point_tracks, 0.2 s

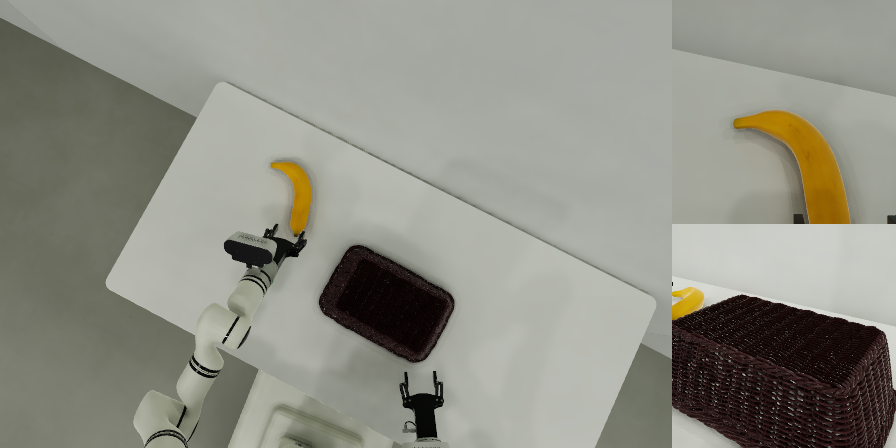R 193 354 1181, -1 -80 61, 100 -4 -4, 58. L -111 23 1201, 26 -53 81, 95 26 -14, 59. Camera 1292, 0 -12 -99
0: (426.5, 433.8, 1.109)
1: (403.4, 379.5, 1.183)
2: (437.9, 378.5, 1.180)
10: (269.0, 264.2, 1.104)
11: (304.2, 238.3, 1.195)
12: (272.2, 229.2, 1.206)

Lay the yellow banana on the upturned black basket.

0: (426.6, 433.7, 1.108)
1: (403.1, 379.5, 1.183)
2: (438.2, 378.5, 1.180)
10: (278.9, 255.3, 1.109)
11: (309.4, 229.1, 1.205)
12: (276.4, 222.9, 1.213)
